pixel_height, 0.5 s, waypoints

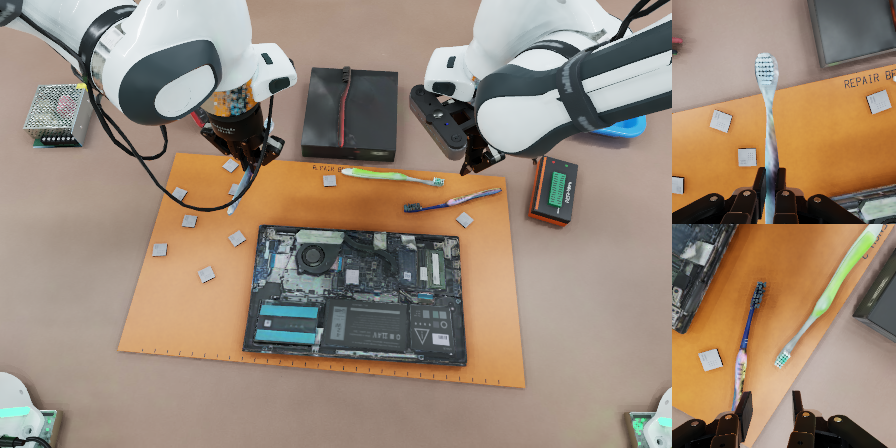R 216 630 427, 3 100 -1, -46 2 89, 37. L -145 615 407, -2 100 1, 95 2 -30, 12. Camera 709, 0 90 43, 100 0 0

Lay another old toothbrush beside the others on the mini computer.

R473191034501524503499 L314109080499482498488
